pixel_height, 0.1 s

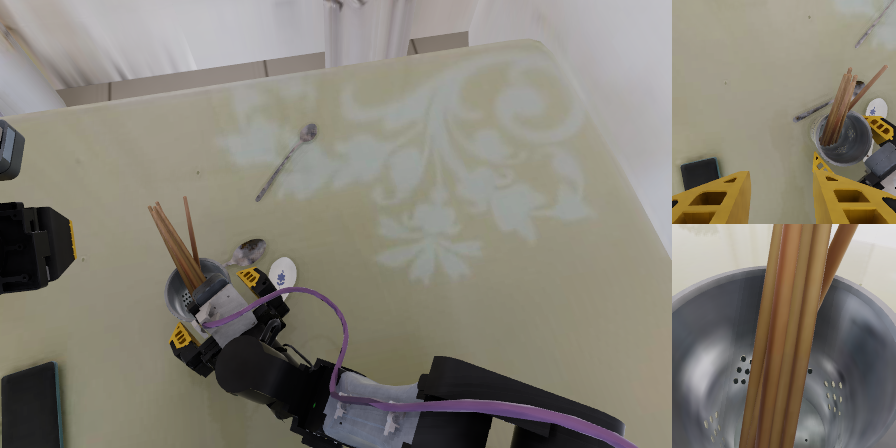R -166 630 160, -65 36 68, 72 -1 69, 92. L -271 395 156, -3 89 45, 99 -2 11, 28. Camera 698, 0 92 40, 100 0 0

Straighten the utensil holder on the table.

R225315075500500499501 L036242303500500500499
